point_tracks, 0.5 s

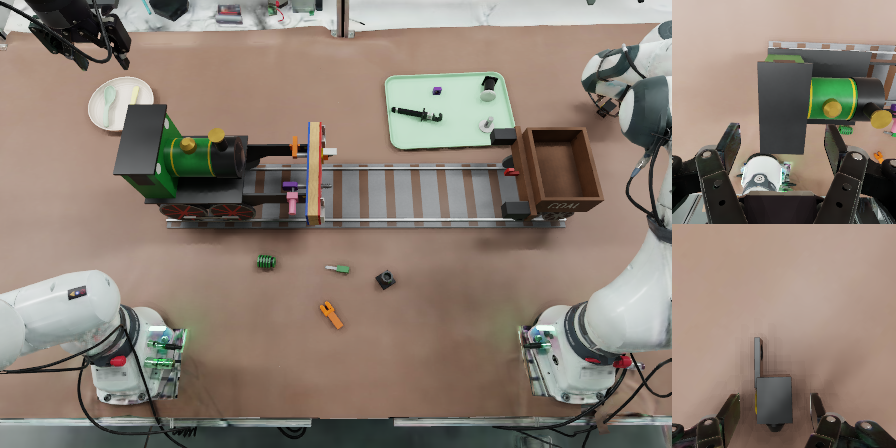R 823 -351 1202, 23 20 95, 64 71 -30, 59. L -426 -294 737, 1 36 93, 100 -3 0, 70. Camera 1039, -1 -35 -94
0: (627.1, 86.9, 1.088)
1: (597.3, 99.6, 1.214)
2: (619.5, 115.9, 1.191)
10: (64.2, 9.7, 0.625)
11: (130.4, 64.7, 0.738)
12: (81.7, 66.2, 0.737)

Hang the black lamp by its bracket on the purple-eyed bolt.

0: (626.7, 87.3, 1.093)
1: (596.9, 99.1, 1.219)
2: (618.7, 115.5, 1.197)
10: (64.3, 10.0, 0.626)
11: (130.5, 64.9, 0.738)
12: (81.7, 66.4, 0.738)
